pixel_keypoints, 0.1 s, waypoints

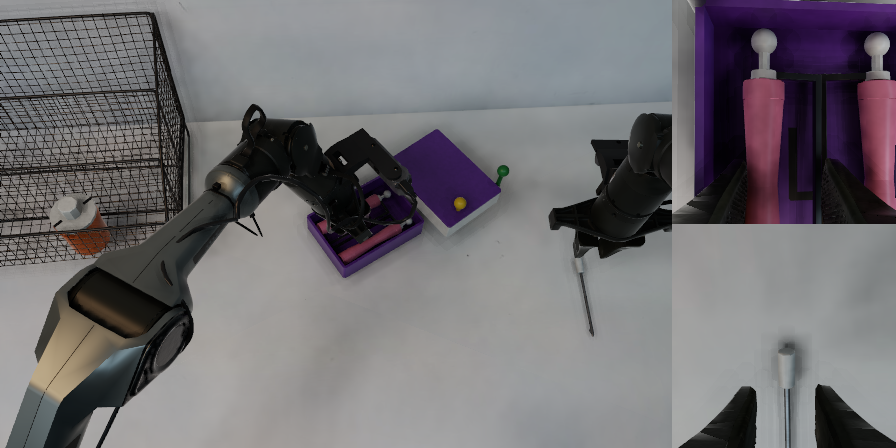R 328 28 819, 0 48 87, 100 2 -1, 25. L 24 -11 875, 37 34 86, 52 69 -50, 30. Camera 783, 0 -49 -87

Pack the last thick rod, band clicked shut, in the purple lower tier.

R790460501737534501769534500 L483438502524504505510474499
